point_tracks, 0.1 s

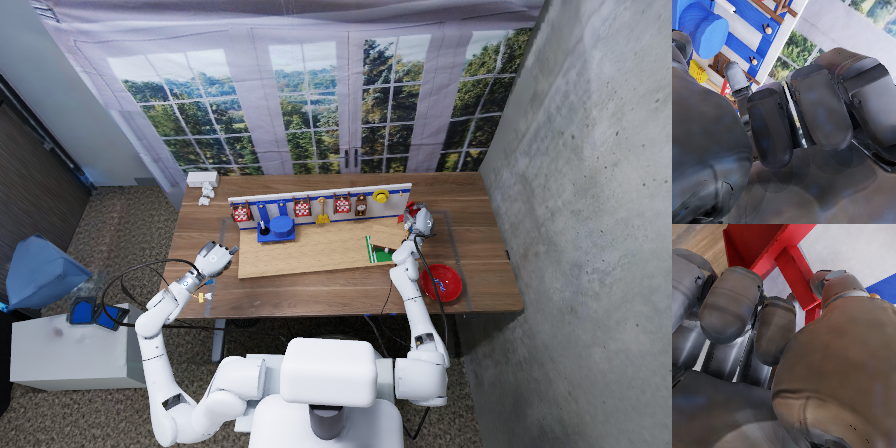R 307 -63 1487, -23 -32 92, -94 30 -13, 14, tips -52 -147 240, -50 -167 240, -21 -128 155, -1 -126 152, 16 -134 143. L -368 111 1272, -10 -11 99, 38 -92 -6, 30, tips -72 153 216, -71 191 216, -33 154 119, -11 157 116, 4 170 108. Camera 1381, 0 -55 -83
0: (424.0, 217.7, 1.377)
1: (414.5, 207.5, 1.490)
2: (407.0, 210.0, 1.485)
3: (-0.052, -0.147, 0.240)
4: (-0.050, -0.167, 0.240)
5: (-0.021, -0.128, 0.155)
6: (-0.001, -0.126, 0.152)
7: (0.016, -0.134, 0.143)
10: (224.4, 263.0, 1.153)
11: (233.9, 249.2, 1.271)
12: (228.7, 262.2, 1.274)
13: (-0.072, 0.153, 0.216)
14: (-0.071, 0.191, 0.216)
15: (-0.033, 0.154, 0.119)
16: (-0.011, 0.157, 0.116)
17: (0.004, 0.170, 0.108)

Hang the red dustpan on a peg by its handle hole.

0: (418.5, 215.8, 1.379)
1: (409.0, 205.9, 1.491)
2: (404.5, 207.0, 1.489)
3: (-0.052, -0.146, 0.240)
10: (224.5, 263.0, 1.153)
11: (234.0, 248.9, 1.271)
12: (228.6, 262.5, 1.274)
13: (-0.072, 0.154, 0.216)
